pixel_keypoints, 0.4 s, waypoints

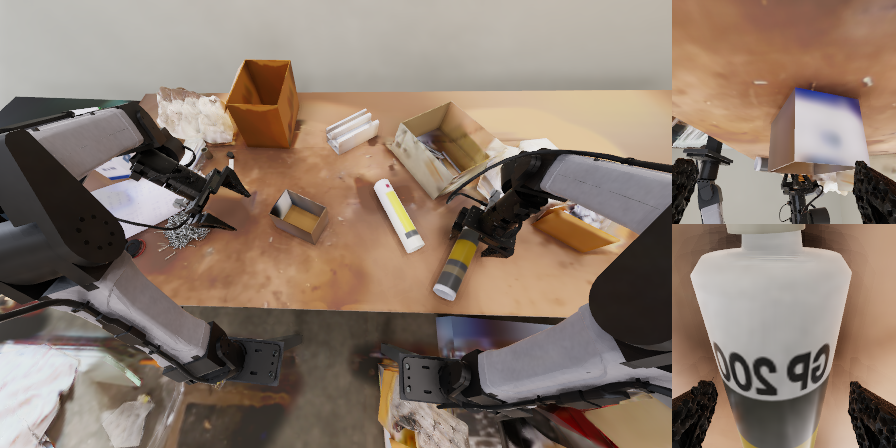R 332 51 545, -7 54 84, 82 51 -26, 80. L -234 -32 516, 64 45 62, 20 -88 43, 93. Camera 551, -3 -43 -90

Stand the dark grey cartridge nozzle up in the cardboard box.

R662493513612517509647546514 L333445456399454483382521474
